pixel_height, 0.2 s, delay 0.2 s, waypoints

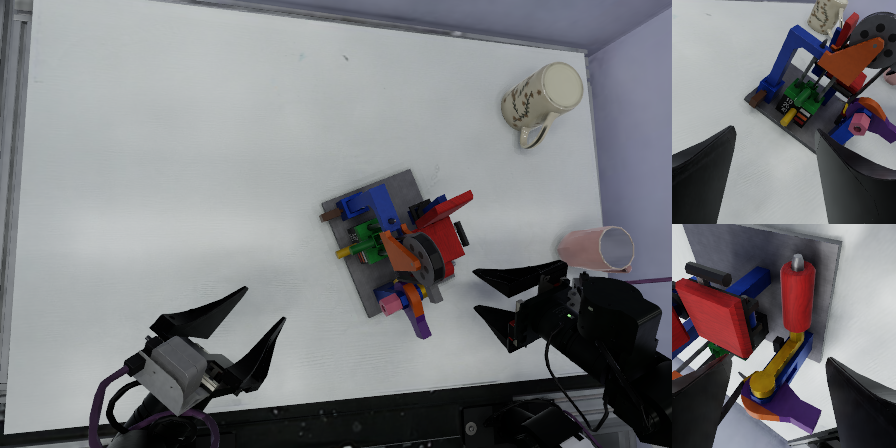R 376 562 -32, -17 86 48, 29 51 -81, 69. L 20 493 -44, 59 -1 81, 75 -37 -55, 59. Camera 700, 23 97 12, 97 -23 0

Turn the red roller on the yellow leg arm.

R500298154496495500501 L257309208499501500501
